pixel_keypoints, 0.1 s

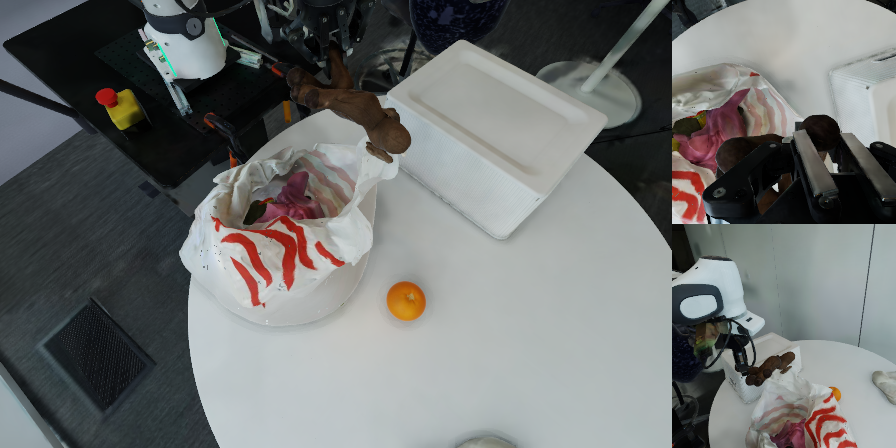R -2 -257 505, 11 39 91, 89 -45 9, 24. Camera 614, 0 -45 -89

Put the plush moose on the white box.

R526150519526266520537257513
